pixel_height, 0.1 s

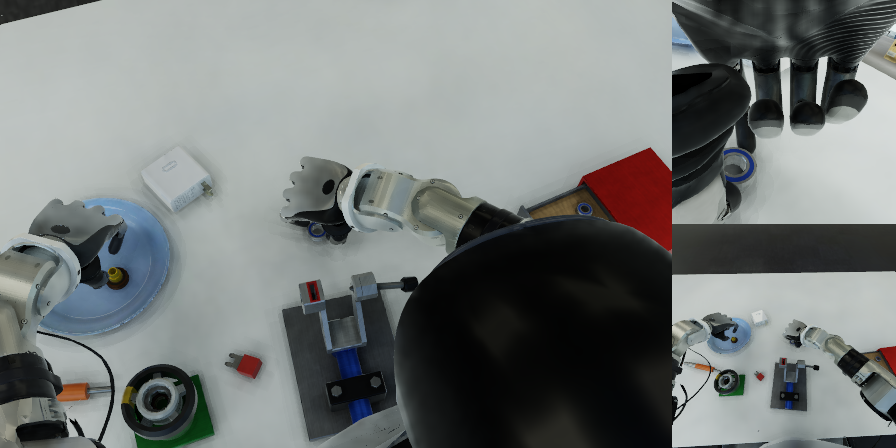R -20 702 404, 4 100 5, 87 -1 -49, 24, tips -5 -72 135, -6 -110 133, 5 -76 88, 19 -80 85, 30 -85 75. L -247 664 338, 0 100 -1, 16 1 99, 24, tips -2 78 134, -4 115 134, 7 79 84, 22 81 85, 36 82 77. Camera 714, 0 86 50, 100 0 0

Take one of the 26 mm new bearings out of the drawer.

R319227015500501500510t499502501i499497501l500500500 L107263051500500500498t500500500i500500500r500500500
